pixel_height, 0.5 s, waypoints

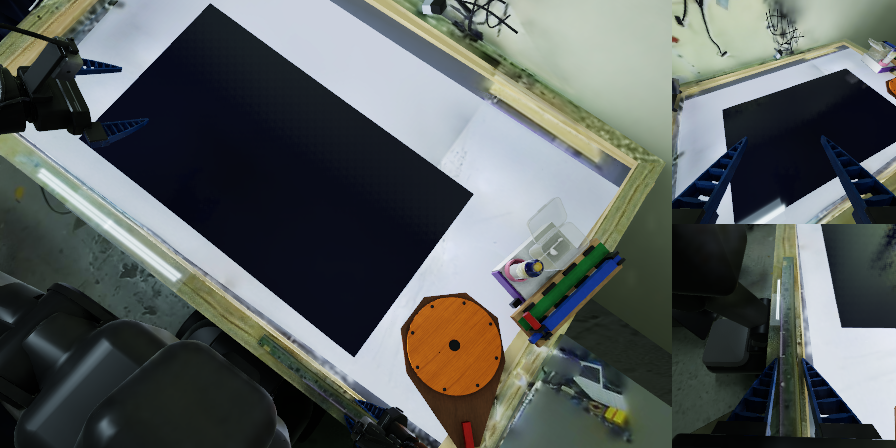R 72 916 -194, -54 74 39, 59 0 81, 33. L -324 666 353, 71 57 41, 49 1 -87, 101. Camera 927, 4 98 20, 100 -4 0

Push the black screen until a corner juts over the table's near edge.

R356413020500500499503 L125096253501505505460
